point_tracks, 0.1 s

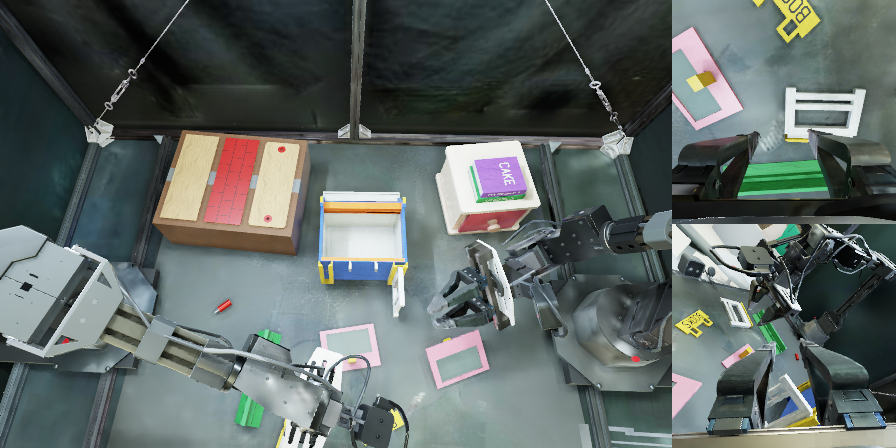R 153 138 619, -87 48 -15, -38 -82 -42, 22. L -45 292 671, -5 40 92, -28 88 -39, 47. Camera 792, -1 -42 -91
0: (501.3, 276.1, 0.638)
1: (441.0, 325.4, 0.628)
2: (433.4, 305.3, 0.611)
10: (307.5, 402.5, 0.561)
11: (302.3, 424.1, 0.658)
12: (314.9, 381.5, 0.684)

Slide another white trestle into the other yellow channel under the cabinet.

0: (499.7, 274.8, 0.640)
1: (439.4, 323.7, 0.630)
2: (431.8, 303.5, 0.613)
10: (305.6, 404.8, 0.555)
11: (300.7, 426.9, 0.651)
12: (313.9, 384.0, 0.677)
